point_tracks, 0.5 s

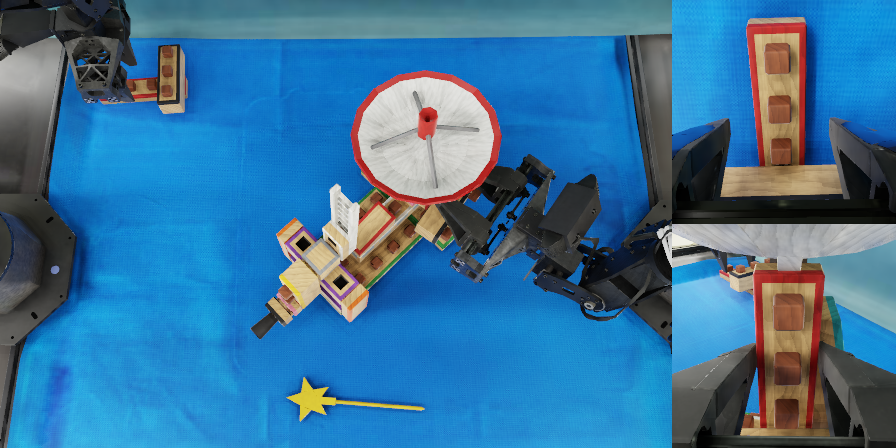R 126 -51 691, -80 -57 20, 60 -77 22, 31. L -306 -210 857, 1 29 96, -5 -96 29, 54. Camera 791, -2 -30 -95
0: (534.0, 239.2, 0.667)
1: (432.2, 196.9, 0.686)
2: (456.8, 163.9, 0.697)
10: (89.9, 27.9, 0.742)
11: (125.1, 56.0, 0.868)
12: (122.5, 101.5, 0.846)

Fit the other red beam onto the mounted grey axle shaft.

0: (534.2, 239.1, 0.667)
1: (439.8, 186.8, 0.689)
2: (449.4, 173.8, 0.693)
10: (95.2, 35.7, 0.757)
11: (129.1, 61.7, 0.882)
12: (126.8, 107.3, 0.861)
